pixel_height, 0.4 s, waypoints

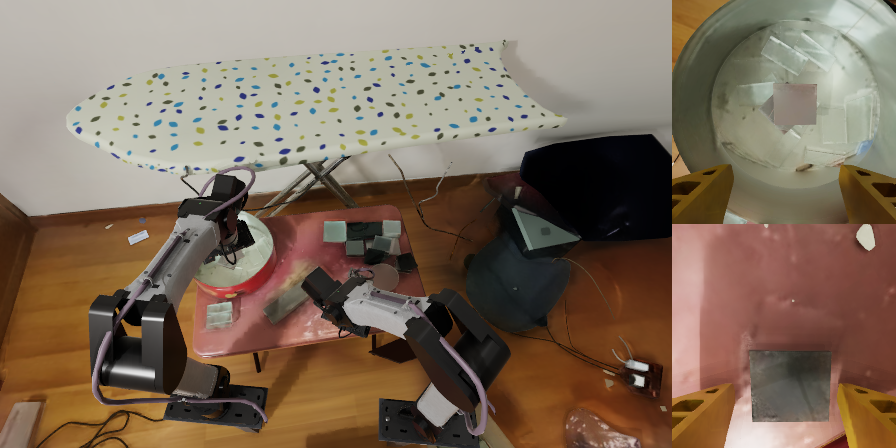R 55 855 312, 14 95 29, 92 -1 -39, 61. L -244 730 437, -22 92 32, 86 3 51, 63. Camera 868, 2 82 57, 100 -2 0

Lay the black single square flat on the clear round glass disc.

R351316010499501497501 L227244148503500499499
